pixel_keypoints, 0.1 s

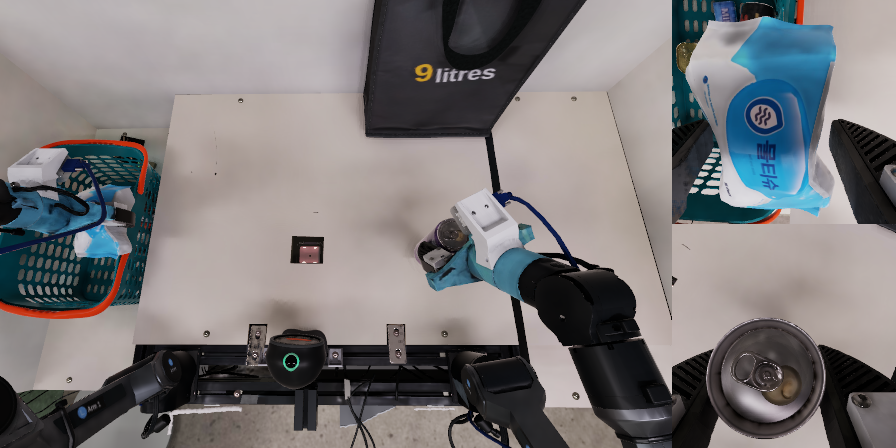R 184 27 540, -24 -20 95, 89 -45 13, 57. L -435 -3 591, -1 12 99, 100 -2 1, 84. Camera 827, -1 -29 -96

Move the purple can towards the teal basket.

R631538515568529509598497510 L185489499274503497224504500
